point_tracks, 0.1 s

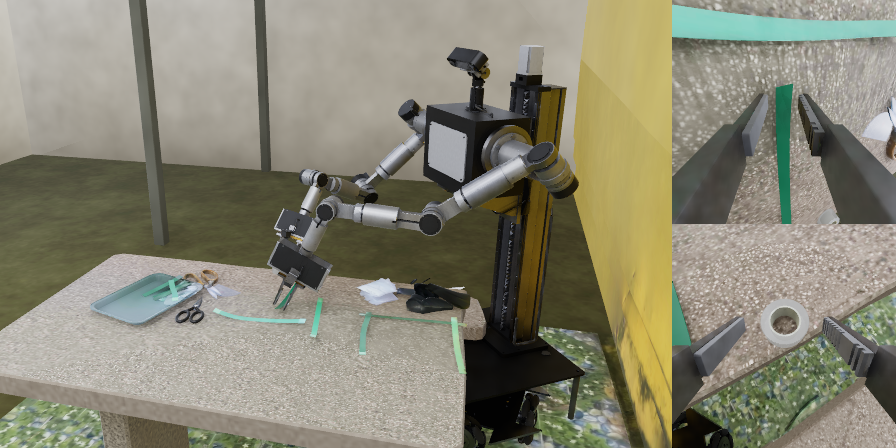R -179 128 2051, -42 90 -15, -72 -23 65, 64. L -156 224 1780, -42 83 36, -87 -48 10, 25. Camera 851, 0 -94 -34
0: (296.9, 230.3, 2.068)
1: (289.8, 266.9, 2.023)
2: (272.5, 259.8, 2.078)
10: (297.8, 268.8, 1.737)
11: (274.0, 299.2, 1.782)
12: (287.8, 307.1, 1.778)

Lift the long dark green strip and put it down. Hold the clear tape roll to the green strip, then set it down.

0: (296.5, 231.1, 2.068)
1: (289.4, 267.8, 2.022)
2: (272.1, 260.6, 2.077)
10: (297.3, 269.5, 1.738)
11: (273.8, 299.9, 1.783)
12: (287.1, 307.5, 1.779)
